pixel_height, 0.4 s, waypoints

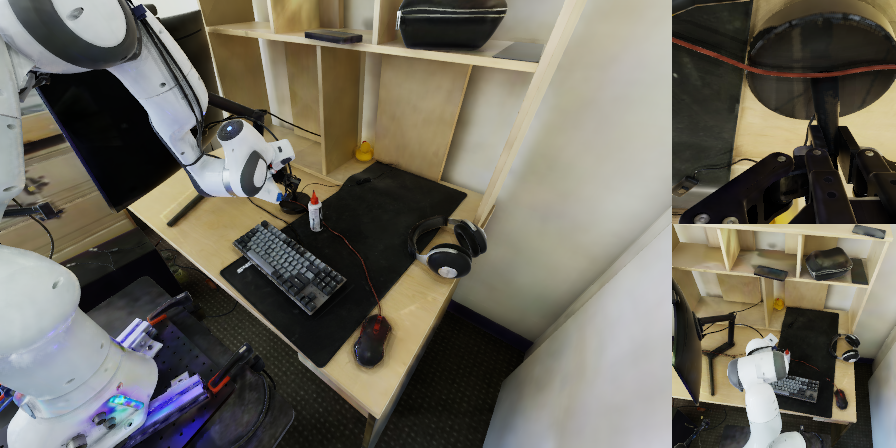R -160 534 799, 27 82 51, -88 0 47, 14. Camera 617, -1 66 75, 100 2 0

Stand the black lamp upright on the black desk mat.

R292182102500500499486
